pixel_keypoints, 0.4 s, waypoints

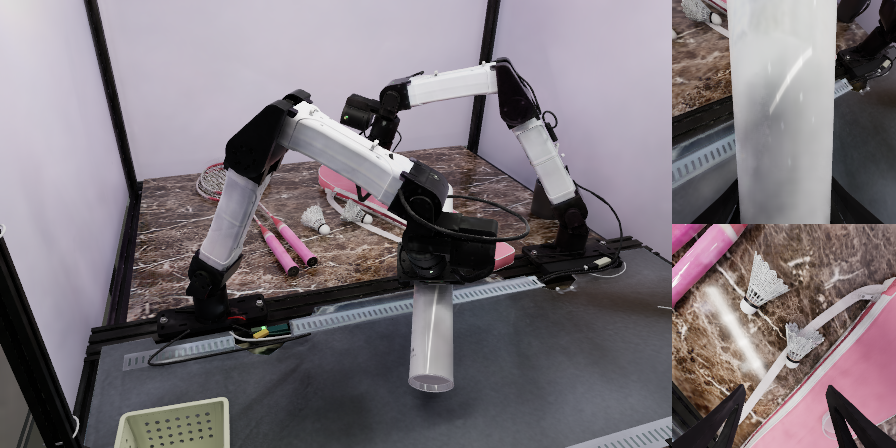R 70 -86 1203, -24 80 55, 18 -52 84, 78. L 172 88 856, 26 35 90, 96 -5 -27, 62. Camera 618, 0 -87 -49

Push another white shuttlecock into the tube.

R537380513518458512531432514 L591545500619574501576575499
